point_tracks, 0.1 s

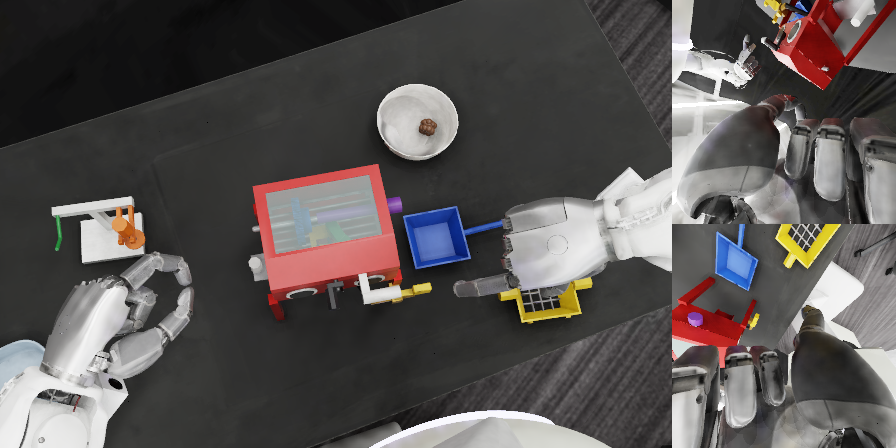R 202 62 784, -17 18 97, 98 10 15, 91, tips -65 -43 200, -62 -147 199, -24 -75 100, -4 -78 94, 14 -85 84. L -162 68 740, 81 -27 52, -36 -93 9, 2, tips -39 91 190, -40 100 190, -22 76 100, -2 78 94, 15 87 84. Camera 964, 0 -31 -95
0: (555.2, 263.8, 0.667)
1: (461.5, 271.9, 0.776)
2: (549.5, 279.8, 0.792)
3: (-0.065, -0.043, 0.200)
4: (-0.062, -0.147, 0.199)
5: (-0.024, -0.075, 0.100)
6: (-0.004, -0.078, 0.094)
7: (0.014, -0.085, 0.084)
10: (83.1, 320.9, 0.678)
11: (187.9, 275.2, 0.741)
12: (194.6, 293.4, 0.739)
13: (-0.039, 0.091, 0.190)
14: (-0.040, 0.100, 0.190)
15: (-0.022, 0.076, 0.100)
16: (-0.002, 0.078, 0.094)
17: (0.015, 0.087, 0.084)

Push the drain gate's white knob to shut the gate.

0: (555.2, 263.8, 0.667)
1: (460.6, 271.9, 0.775)
2: (550.3, 279.9, 0.792)
4: (-0.062, -0.146, 0.200)
10: (87.7, 312.6, 0.686)
11: (190.4, 271.7, 0.755)
12: (196.6, 290.1, 0.753)
